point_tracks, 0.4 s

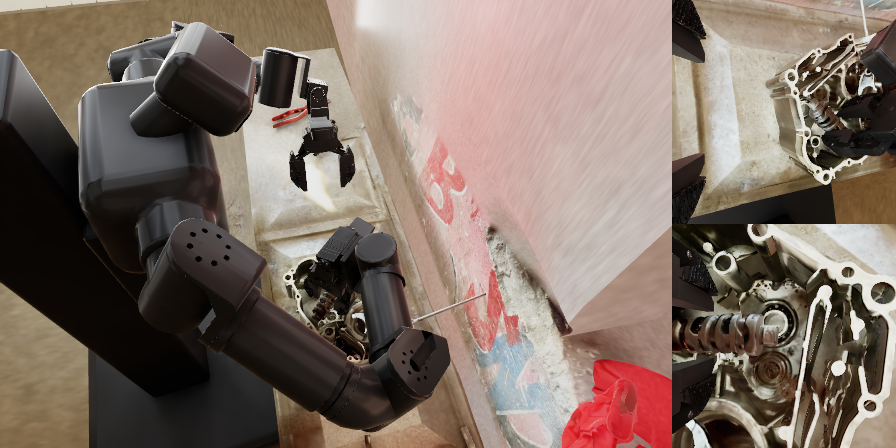R -22 185 1069, -11 55 83, 84 50 -22, 45. L -28 -78 1116, 7 90 43, -99 12 -9, 82. Camera 1048, 0 -57 -82
0: (331.7, 279.4, 0.969)
1: (315.5, 294.5, 1.076)
2: (338.2, 309.3, 1.062)
10: (320.4, 145.5, 1.065)
11: (304.2, 194.9, 1.112)
12: (345.0, 190.1, 1.121)

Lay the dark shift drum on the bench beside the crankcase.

0: (331.8, 279.3, 0.969)
1: (323.2, 299.4, 1.071)
2: (330.3, 304.1, 1.067)
10: (320.5, 145.5, 1.065)
11: (304.2, 194.8, 1.112)
12: (345.0, 190.1, 1.121)
